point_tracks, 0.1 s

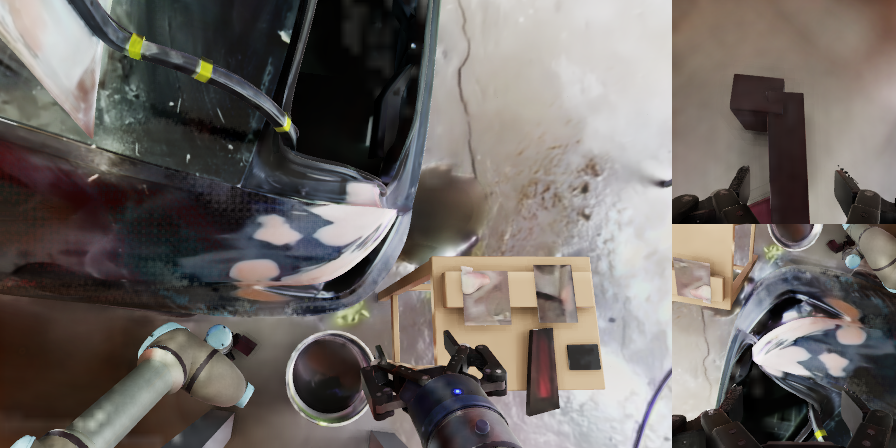R 92 146 594, -14 -26 95, -98 16 -10, 80. L -413 449 1828, -16 32 93, -54 -82 19, 71. Camera 2003, 6 -23 -97
0: (448.7, 408.4, 0.480)
1: (453.0, 338.7, 0.599)
2: (371.9, 354.1, 0.589)
10: (222.0, 343.0, 1.715)
11: (217.6, 335.4, 1.836)
12: (229.8, 356.8, 1.819)

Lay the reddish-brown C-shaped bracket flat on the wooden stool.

0: (448.6, 408.7, 0.480)
1: (452.6, 339.0, 0.599)
2: (372.2, 354.1, 0.589)
10: (221.6, 343.7, 1.715)
11: (217.1, 336.1, 1.835)
12: (229.4, 357.6, 1.818)
